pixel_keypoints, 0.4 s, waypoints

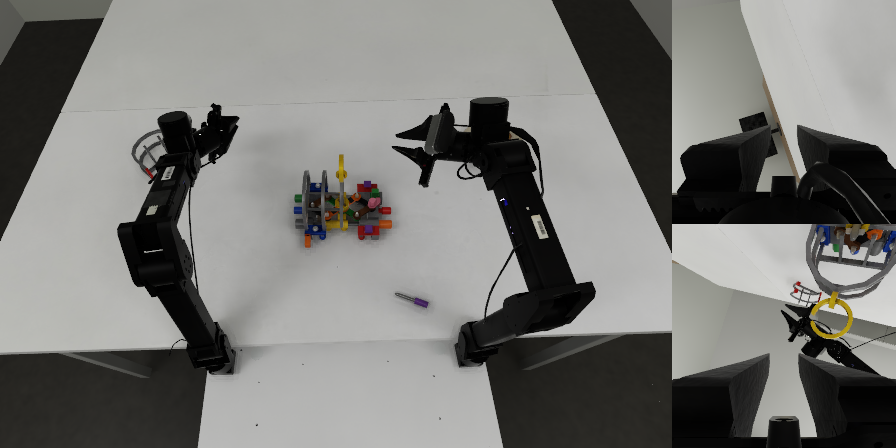R 132 -169 800, -83 -18 52, -31 94 -17, 26. L -259 -258 989, 48 -57 66, -31 60 74, 26. Camera 908, -2 -49 -87

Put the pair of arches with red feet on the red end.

R629365427570339425563366424 L350368498375361515380335519
